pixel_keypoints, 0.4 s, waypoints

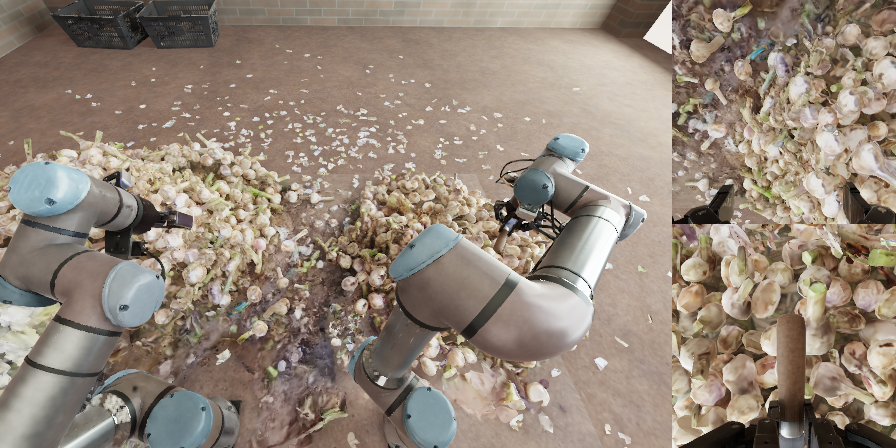R 522 17 902, -1 62 78, -83 -44 35, 21. L -393 4 694, -1 17 99, -100 0 -1, 88. Camera 964, 1 -63 -78

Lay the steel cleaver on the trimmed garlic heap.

R674495578660532575654527566
